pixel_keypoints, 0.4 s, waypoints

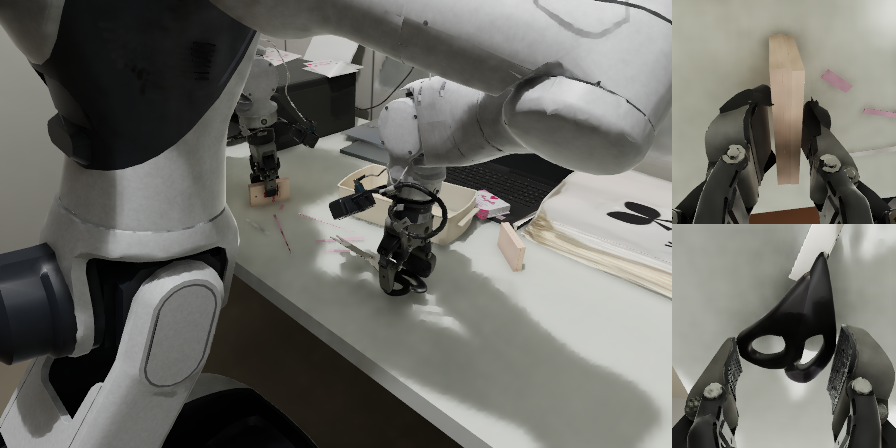R 100 85 787, -7 88 47, 70 -29 65, 64. L -143 -74 1090, 8 85 52, 46 43 -78, 16. Camera 492, 0 -88 -48

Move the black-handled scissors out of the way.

R658484485634596503649581470 L424371500435454502431445497
